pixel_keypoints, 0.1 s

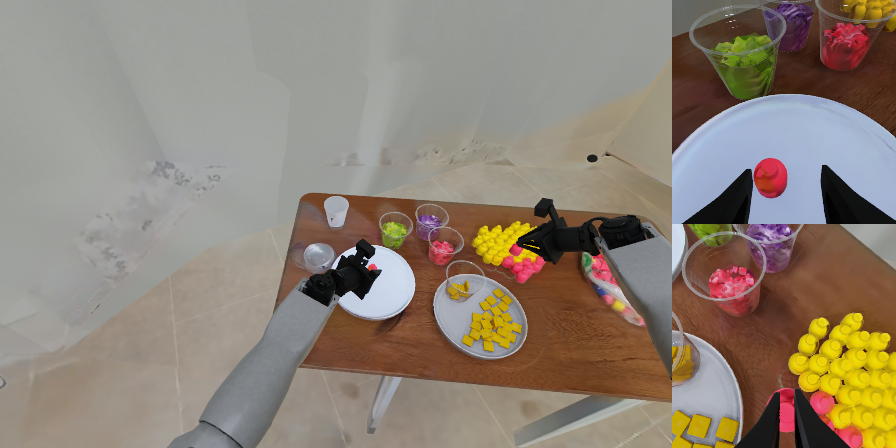R 474 46 846, -49 9 87, 71 -53 46, 9. L 97 118 891, 65 -16 75, 69 54 -48, 43. Base. Camera 819, 0 -66 -75

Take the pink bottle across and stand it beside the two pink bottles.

R724523497672532498675524494 L503577492542573485524548492
